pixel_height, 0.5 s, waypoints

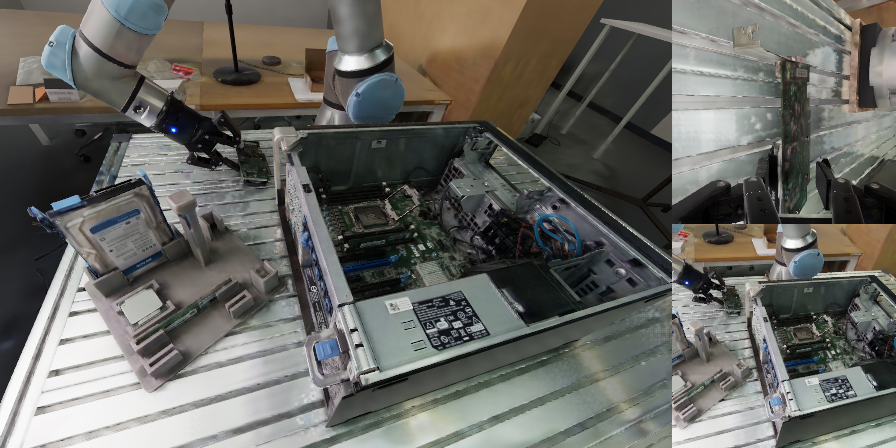R -172 378 540, 71 66 22, 64 -75 20, 42. Camera 415, 9 72 69, 99 -12 0

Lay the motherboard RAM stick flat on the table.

R219137095499500503501
